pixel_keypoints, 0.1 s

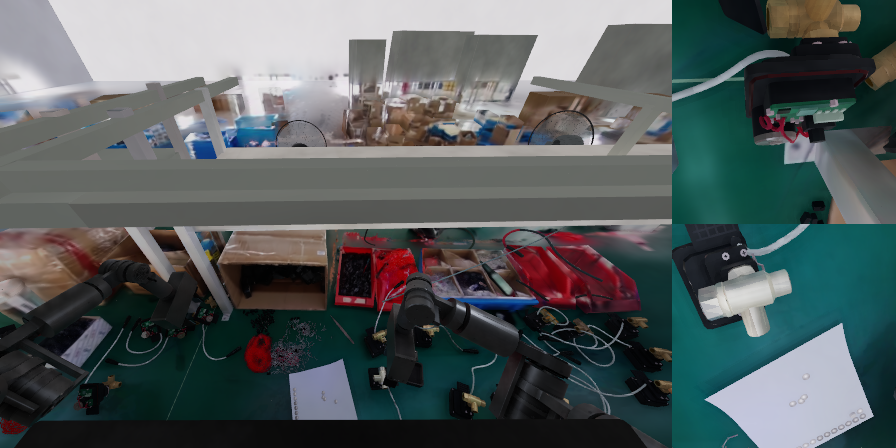R 142 377 604, -11 89 45, -20 42 -89, 72. L -496 306 797, 2 64 76, -5 -76 64, 73. Base. Camera 837, 0 -78 -62

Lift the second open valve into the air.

R565663508554693490551735500 L343606520365609519355653506 B500500500
